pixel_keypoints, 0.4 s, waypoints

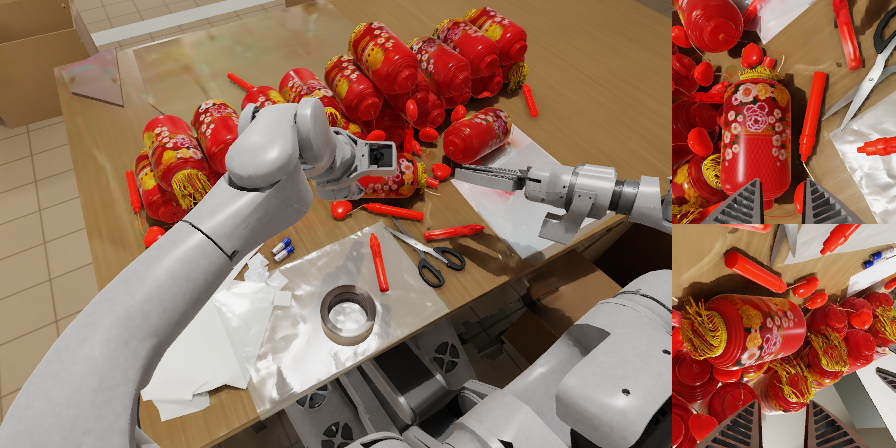R 251 -99 778, -82 -22 53, -57 30 -77, 31. L 42 -81 752, 27 4 96, 0 100 -5, 29. Camera 749, 0 -58 -81

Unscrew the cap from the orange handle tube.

R682466556616455530615462515 L516419553526462544528422548
